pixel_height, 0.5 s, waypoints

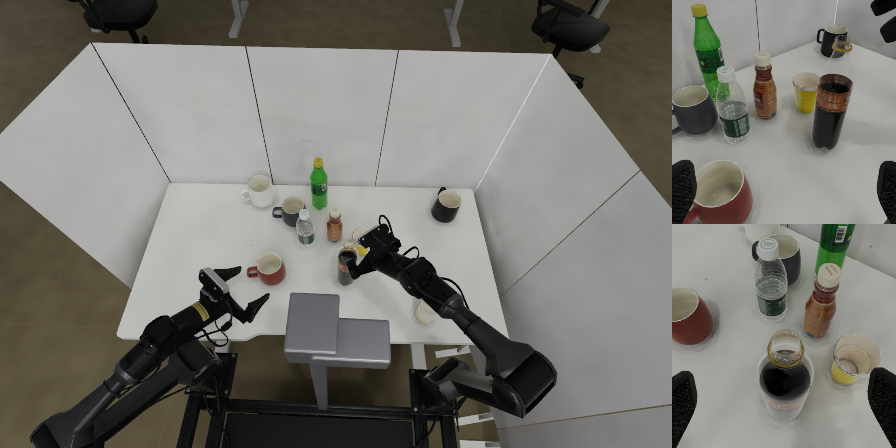R 79 803 445, -47 63 62, 80 0 60, 99. L -195 808 348, 62 38 68, 74 -1 -67, 100. Camera 1083, 2 84 55, 100 -2 0

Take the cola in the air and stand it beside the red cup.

R362253269500501501501 L251284275500500500500
